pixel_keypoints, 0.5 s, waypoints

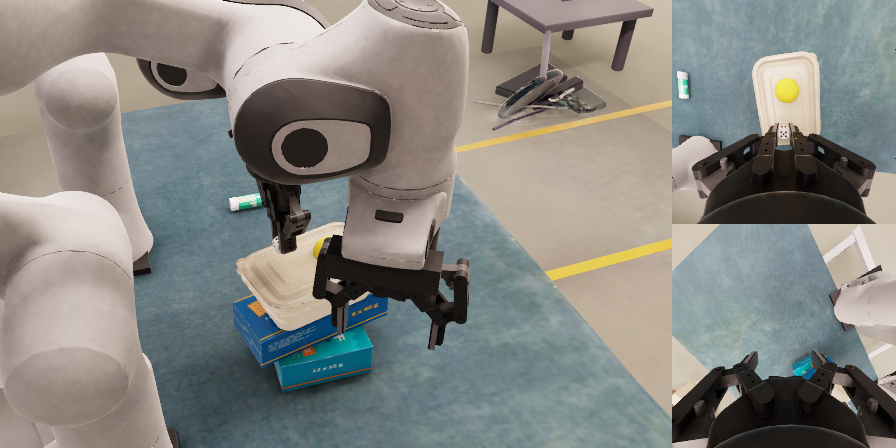R 51 106 697, -2 79 62, -97 -15 17, 83. L -67 14 900, 1 76 65, 44 58 -69, 16. Camera 783, 1 -79 -61

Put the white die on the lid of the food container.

R553517490602674488494645491 L453424512459547512453534500
